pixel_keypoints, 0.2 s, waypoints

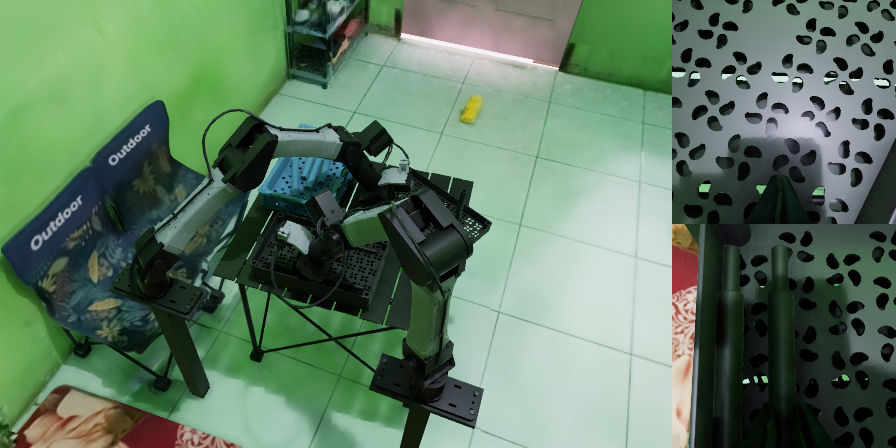R -86 100 1222, -56 40 73, 31 -71 63, 10. L 144 -43 1383, 59 65 49, -26 72 -64, 0. Camera 1034, 0 -66 -75

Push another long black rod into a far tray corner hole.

R491529489459564492463554487 L529428503553482503555473503
